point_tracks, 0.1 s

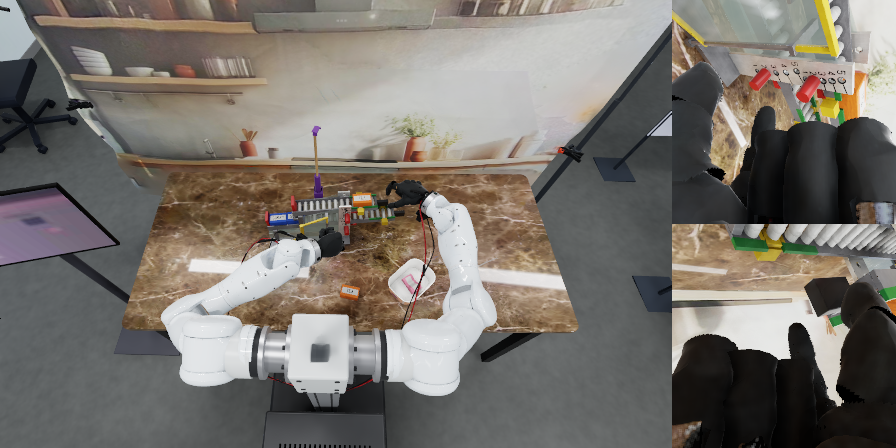R 196 -87 1302, -89 28 37, 5 85 -53, 36, tips 2 -117 210, 12 -168 195, -24 -127 100, -12 -128 91, 9 -120 81. L -29 53 1237, -16 -7 98, 92 -38 13, 39, tips -31 119 205, -18 164 198, -28 125 101, -16 123 93, 2 118 87. Camera 1264, 0 -53 -85
0: (422.9, 189.3, 1.258)
1: (389.4, 193.5, 1.317)
2: (391.4, 206.2, 1.288)
3: (0.002, -0.117, 0.210)
4: (0.012, -0.168, 0.195)
5: (-0.024, -0.127, 0.100)
6: (-0.012, -0.128, 0.091)
7: (0.009, -0.120, 0.081)
10: (333.0, 243.9, 1.119)
11: (335.5, 236.2, 1.241)
12: (319.6, 242.8, 1.234)
13: (-0.031, 0.119, 0.205)
14: (-0.018, 0.164, 0.198)
15: (-0.028, 0.125, 0.101)
16: (-0.016, 0.123, 0.093)
17: (0.002, 0.118, 0.087)

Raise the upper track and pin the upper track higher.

0: (422.9, 189.4, 1.258)
1: (389.5, 193.6, 1.317)
2: (391.4, 206.2, 1.288)
10: (341.5, 244.5, 1.130)
11: (342.5, 234.3, 1.250)
12: (326.3, 238.7, 1.242)
17: (0.002, 0.118, 0.086)
